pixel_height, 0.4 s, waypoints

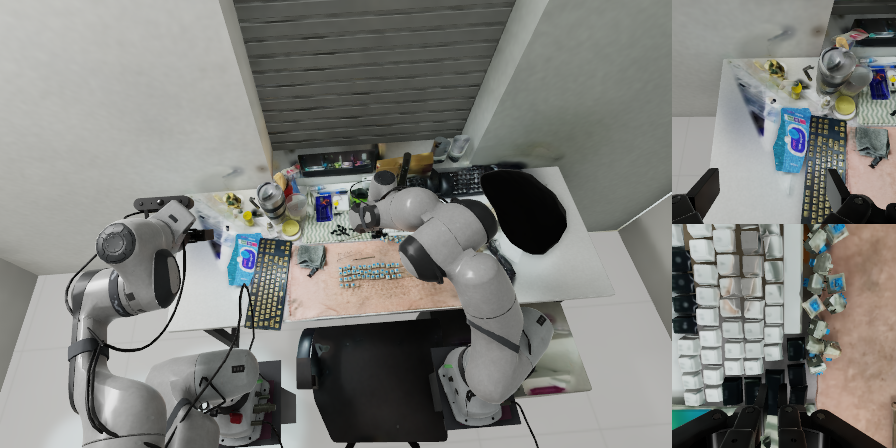R 135 1295 671, 0 100 0, 3 0 -100, 11. L -402 862 431, -4 88 48, 100 1 7, 88. Camera 1320, -2 88 47, 100 2 0

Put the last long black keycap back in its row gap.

R376229021501500500489 L191236458500500500501
